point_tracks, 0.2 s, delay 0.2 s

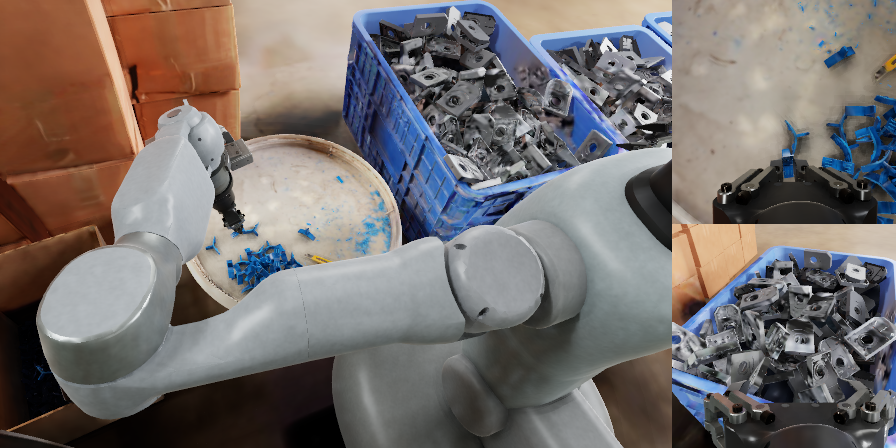R 646 -194 963, -62 -20 76, 73 -50 47, 97. L -204 11 913, 4 45 89, 52 75 -41, 10. Camera 811, 14 -54 -83
0: (696.2, 138.7, 0.872)
1: (617.1, 147.1, 0.936)
2: (639.3, 125.8, 0.990)
10: (223.0, 200.6, 0.806)
11: (241.9, 234.7, 0.907)
12: (235.7, 223.8, 0.919)

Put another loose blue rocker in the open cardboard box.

10: (222.3, 199.1, 0.802)
11: (240.4, 231.5, 0.905)
12: (236.2, 224.3, 0.913)
